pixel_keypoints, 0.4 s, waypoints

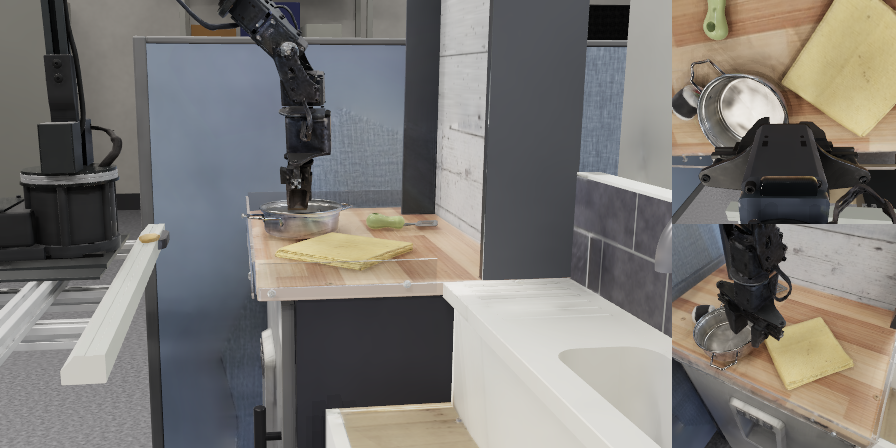R -41 -31 827, 2 93 37, -1 37 -93, 29. Camera 178, 0 -98 -19

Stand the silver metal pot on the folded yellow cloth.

R459341513464487509461509515
